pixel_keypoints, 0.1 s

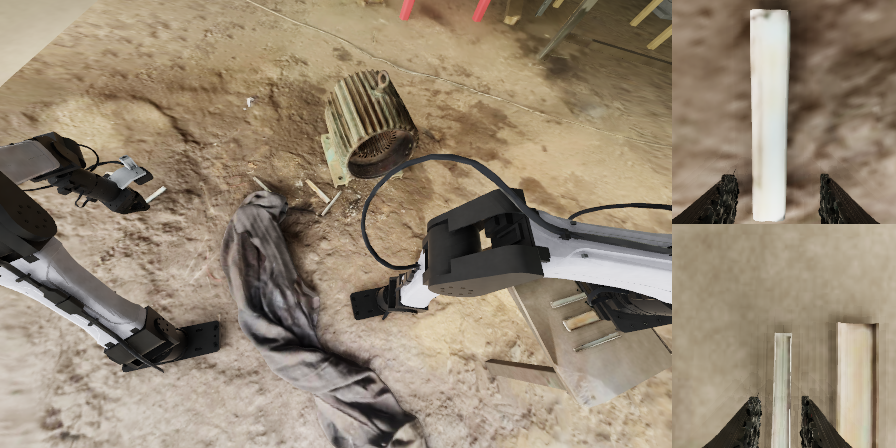R 484 135 437, 37 28 88, 25 89 -39, 22. L -577 -60 675, 5 25 97, 82 54 -18, 41. Camera 651, 10 -43 -90

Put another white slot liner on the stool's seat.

R801604500743587503760624498 L264446507313477507301464505
